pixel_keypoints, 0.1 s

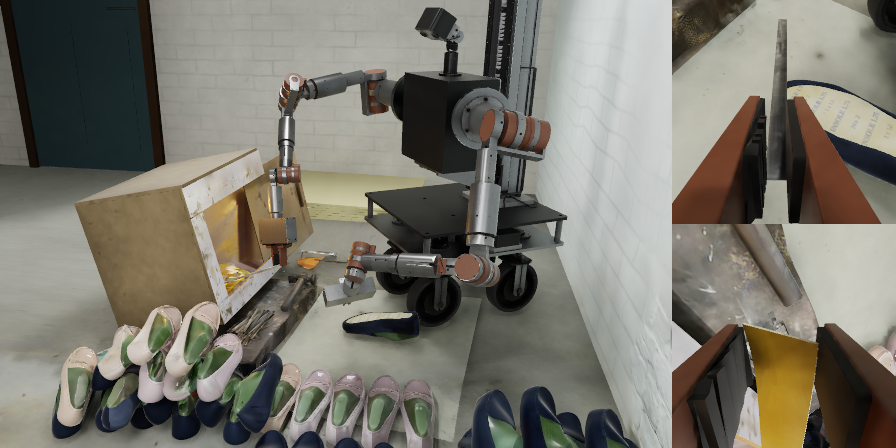R -186 124 1971, 7 100 2, 70 -4 -71, 27. L 30 233 1823, -7 34 94, 97 -19 14, 8. Camera 1012, 0 -94 -34

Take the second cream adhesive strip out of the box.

R448505501453559490459556493 L526620501530624502524626504
